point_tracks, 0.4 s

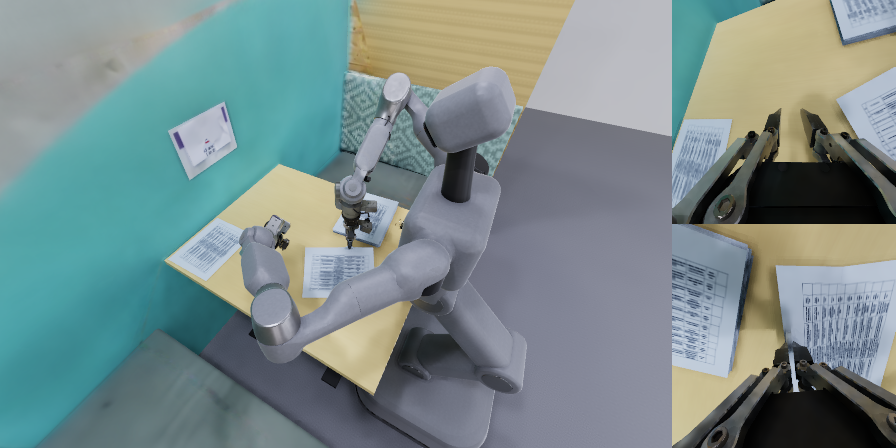R 55 92 1215, 0 70 71, 0 71 -70, 9. L -205 59 1186, 10 1 99, 86 51 -9, 28. Camera 991, 0 -70 -72
0: (350.6, 226.2, 1.129)
1: (349.4, 244.1, 1.225)
2: (349.6, 249.4, 1.205)
10: (275.2, 240.2, 1.067)
11: (289.5, 241.9, 1.184)
12: (279.4, 235.7, 1.189)

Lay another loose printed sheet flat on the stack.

0: (350.1, 222.8, 1.141)
1: (349.4, 241.2, 1.234)
2: (348.7, 244.8, 1.221)
10: (275.2, 240.2, 1.067)
11: (289.5, 241.9, 1.184)
12: (279.3, 235.7, 1.189)
